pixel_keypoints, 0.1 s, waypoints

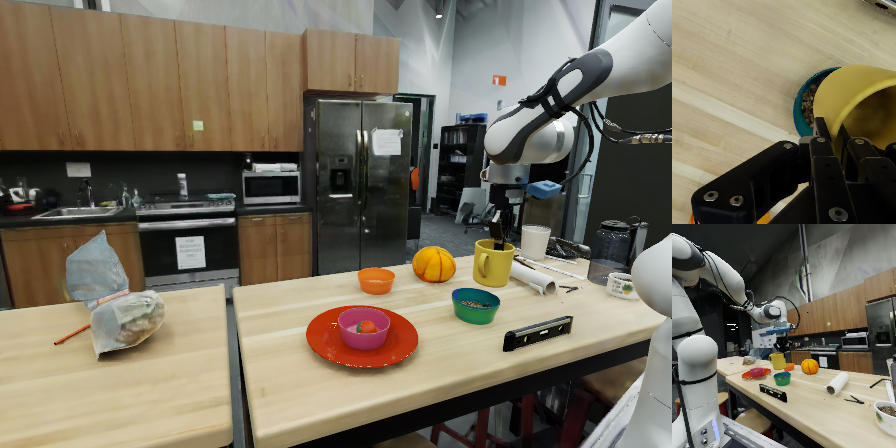R 418 61 861, -1 98 22, -70 15 -70, 9. Camera 450, 0 -97 -24

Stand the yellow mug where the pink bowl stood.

R695457527689523524687525531
